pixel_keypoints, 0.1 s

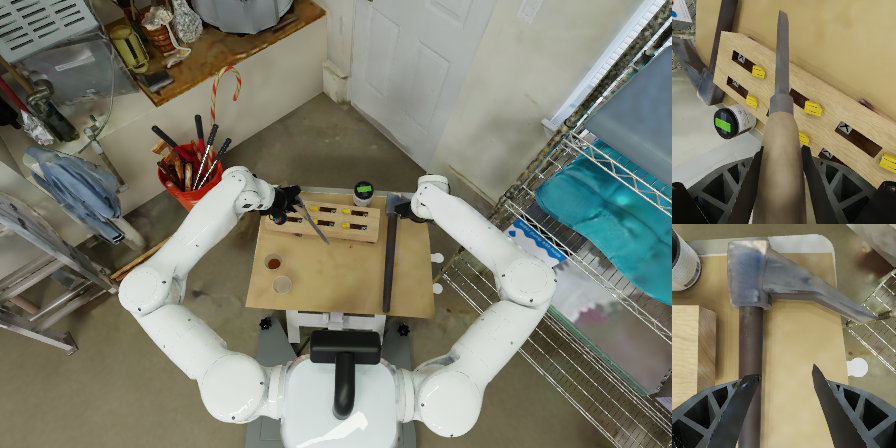R 253 -22 1209, 0 20 98, 99 12 -3, 43. L -115 -52 1145, 49 13 86, -79 48 38, 29. Camera 1220, 2 -45 -89

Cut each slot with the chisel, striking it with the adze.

R595482466575494470598497469 L445473507467491499470484511
